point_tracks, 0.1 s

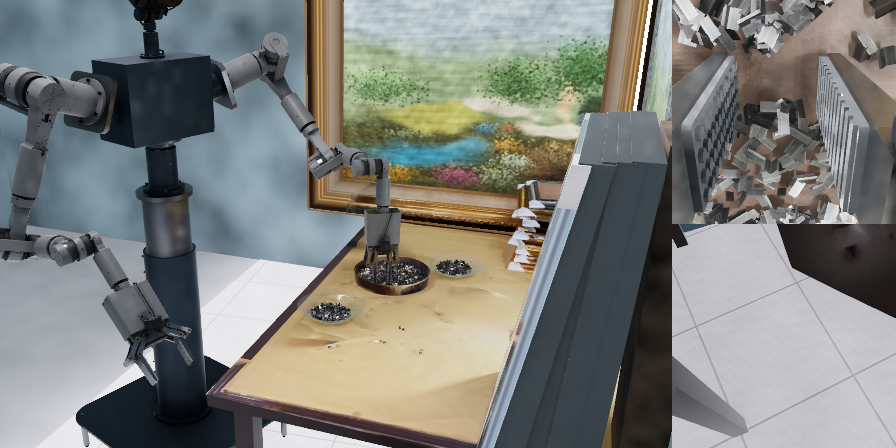R -325 298 1390, 56 80 -20, -66 28 -70, 80. L 129 150 1978, 0 94 34, -98 7 -18, 29. Base. Camera 847, 0 -94 -34
0: (143.6, 322.8, 1.414)
1: (193.9, 362.0, 1.425)
2: (152.9, 383.7, 1.355)
10: (382.2, 237.1, 1.938)
11: (373.1, 277.1, 1.974)
12: (389.7, 275.7, 1.983)
base: (0.000, 0.000, 0.000)

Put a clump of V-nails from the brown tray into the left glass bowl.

0: (143.5, 322.9, 1.414)
1: (193.9, 362.0, 1.425)
2: (152.8, 383.8, 1.355)
10: (382.2, 238.0, 1.939)
11: (372.7, 278.1, 1.974)
12: (390.0, 276.6, 1.984)
base: (0.000, 0.000, 0.001)
